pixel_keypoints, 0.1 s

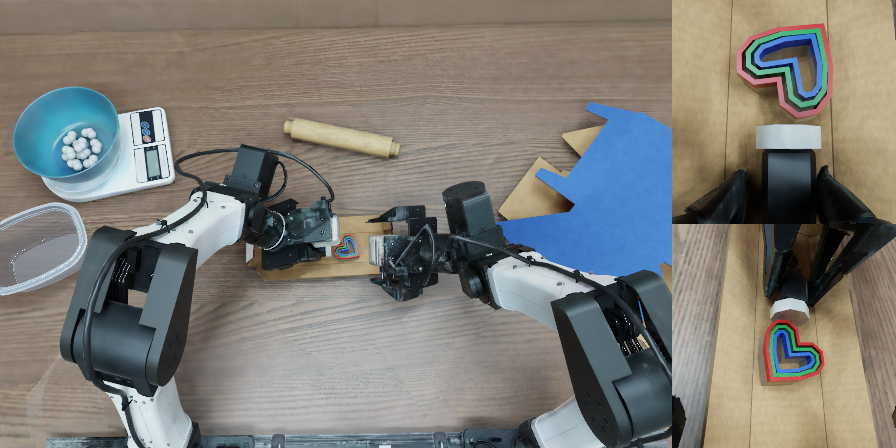R 64 41 887, -77 1 64, -5 -100 -4, 90. L -38 39 930, 57 27 77, 6 93 -37, 29. Camera 900, -1 -36 -93

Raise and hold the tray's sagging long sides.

R605552510541604512538496511 L427510504475560505474522503
